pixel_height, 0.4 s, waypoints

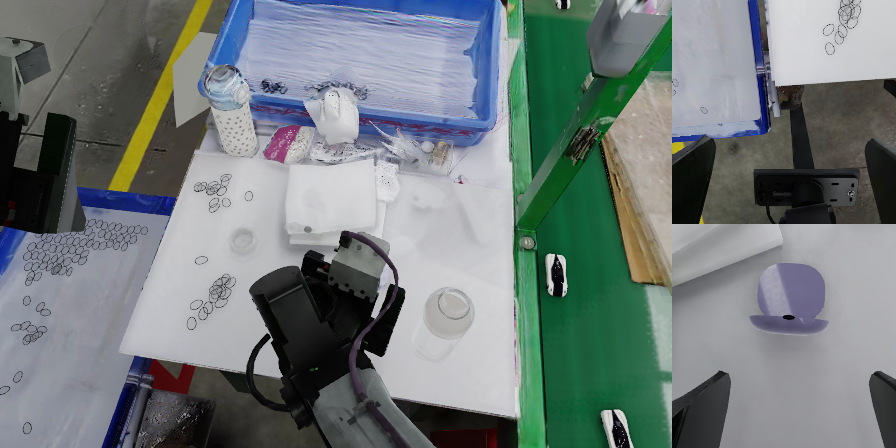R 29 649 254, 37 52 77, 91 -1 -42, 81. L -297 408 254, 12 88 45, 97 -1 -23, 87. Camera 728, 0 87 50, 100 0 0

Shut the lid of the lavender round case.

R357293084501499500499
